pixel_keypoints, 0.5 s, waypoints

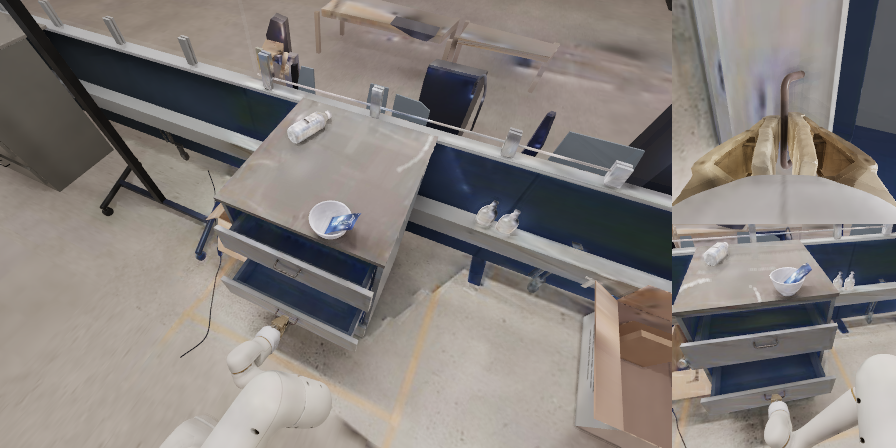R -203 383 1211, 37 -32 87, 23 -88 -42, 4. Camera 814, 0 -56 -83

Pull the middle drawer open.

R421704464439673465439670469
